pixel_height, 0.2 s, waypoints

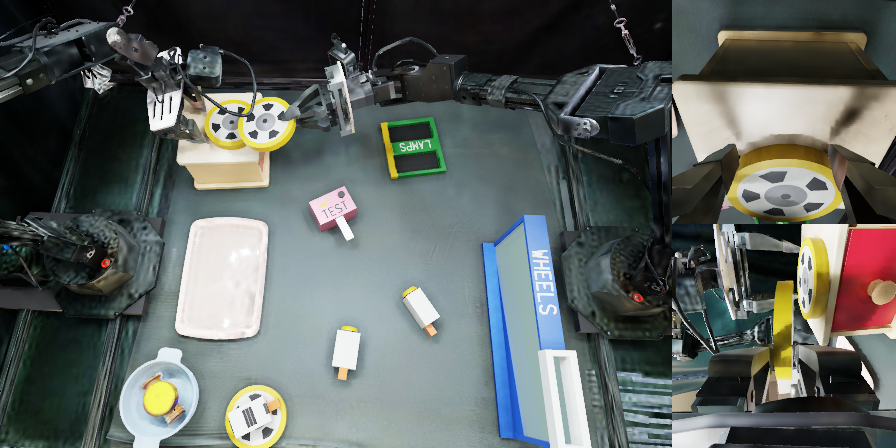R -84 615 430, -97 13 -22, 13 99 0, 14. L -248 652 448, 33 94 2, -7 0 100, 61. Camera 784, -1 93 36, 100 1 0

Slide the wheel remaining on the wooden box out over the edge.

R311138189505502493486 L201123131500500500499
